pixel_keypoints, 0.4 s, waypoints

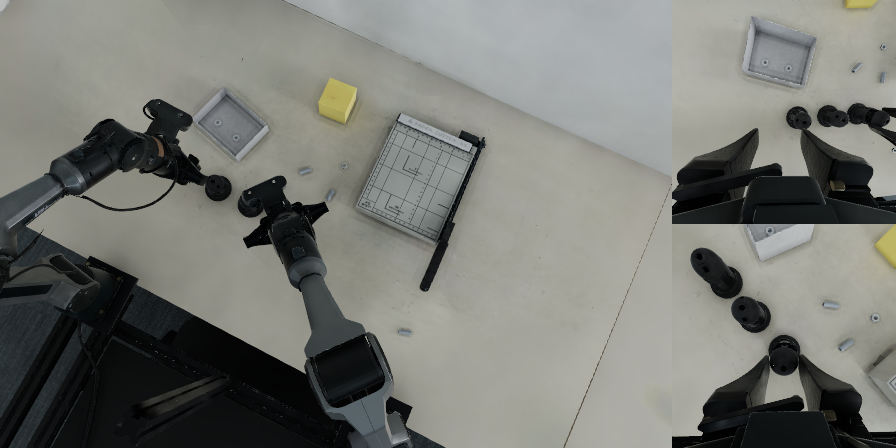R -102 -9 1066, -14 -12 98, 91 -41 8, 35. L -290 -115 1024, 15 1 99, 86 49 -13, 52. Camera 1101, 0 -19 -98

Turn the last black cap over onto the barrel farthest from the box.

R449493502440501504459488503 L317396500362422500333397500
